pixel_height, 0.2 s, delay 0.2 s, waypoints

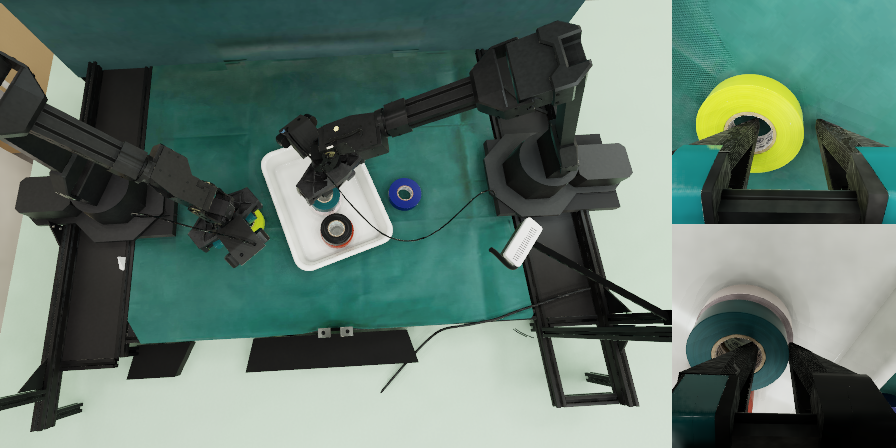R -15 764 305, 0 100 0, 75 1 66, 21. L -229 789 215, 3 100 -1, -75 2 -66, 42. Camera 807, -1 96 28, 100 1 0

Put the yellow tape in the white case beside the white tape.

R332188043500500499520 L238229018500500499458
